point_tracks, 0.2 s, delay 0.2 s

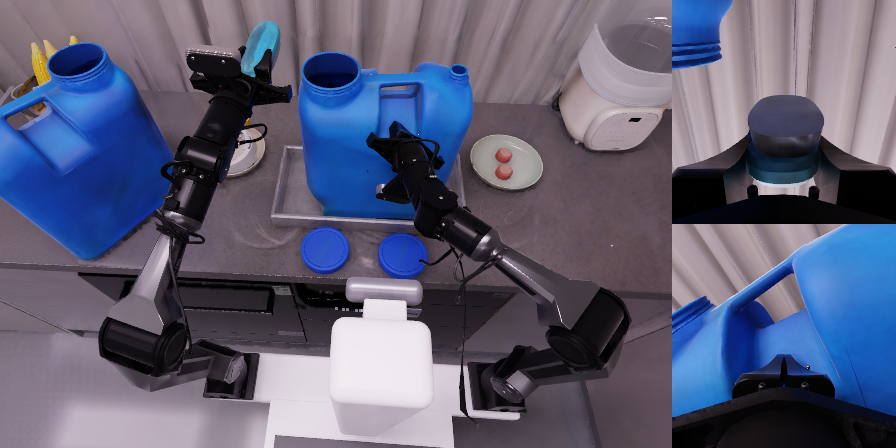R 117 -185 744, -18 -75 64, 87 18 46, 0. L -135 -279 641, 23 -87 45, -97 -19 13, 38. Camera 857, -1 -52 -85
0: (415.4, 169.9, 0.668)
1: (391.9, 127.7, 0.740)
2: (400.0, 130.7, 0.749)
10: (230.2, 109.7, 0.587)
11: (239.0, 55.1, 0.645)
12: (271.8, 59.5, 0.637)

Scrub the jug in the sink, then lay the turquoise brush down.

0: (419.3, 161.2, 0.647)
1: (395.1, 116.8, 0.715)
2: (403.4, 120.0, 0.725)
10: (217.4, 152.2, 0.687)
11: (229.6, 107.0, 0.752)
12: (239.6, 108.0, 0.752)
